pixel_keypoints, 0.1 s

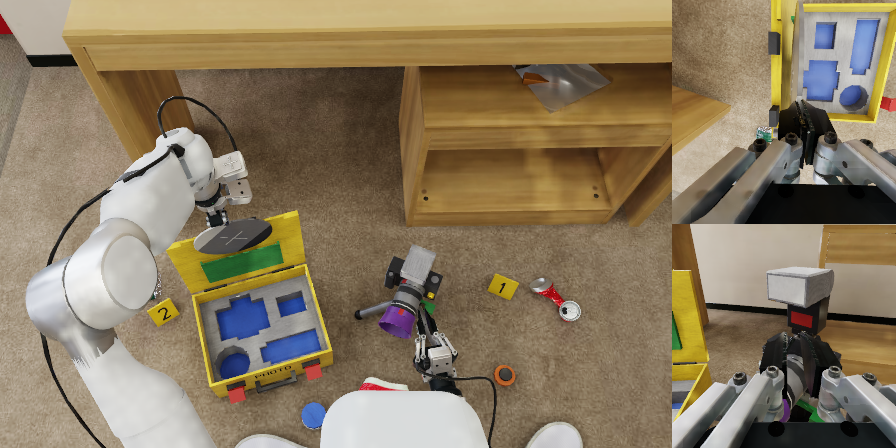R 184 190 1288, -17 -85 50, 98 -17 5, 12. L -231 -2 1262, 4 36 93, 27 89 -36, 4. Camera 1581, -1 -47 -88

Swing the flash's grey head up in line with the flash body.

R600713500579634500592630500 L377461506392502506389491504
